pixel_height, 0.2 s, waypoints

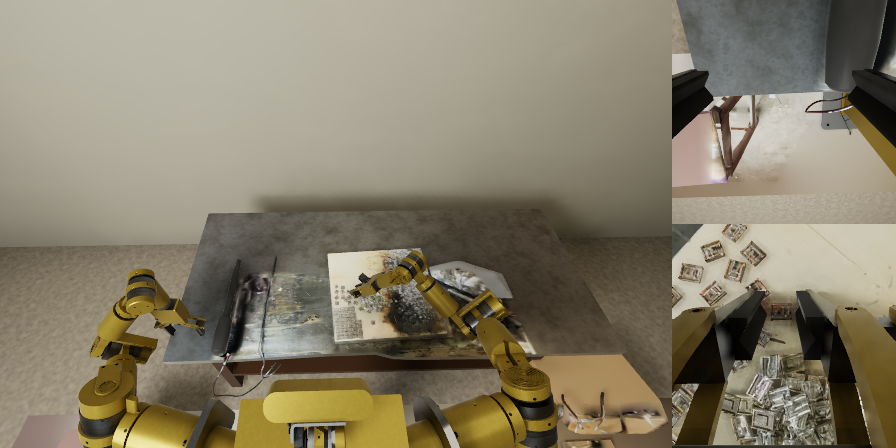R 90 1207 676, -34 87 35, 72 -1 70, 23. L -513 1126 453, 0 100 0, 100 0 -1, 91. Camera 1255, 1 76 65, 100 -1 0

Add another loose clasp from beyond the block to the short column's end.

R355290048500500500499
